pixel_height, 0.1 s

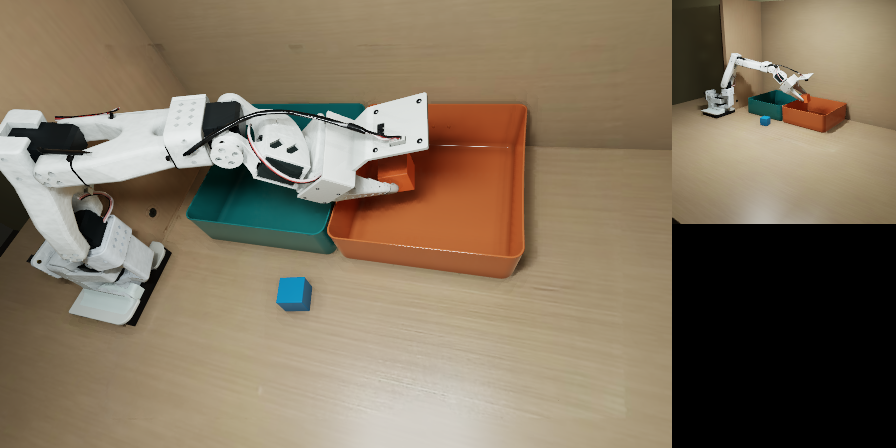R -21 294 242, 74 68 5, -15 24 -96, 31. Camera 396, -20 82 53, 97 24 0

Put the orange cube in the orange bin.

R410175067500496501469
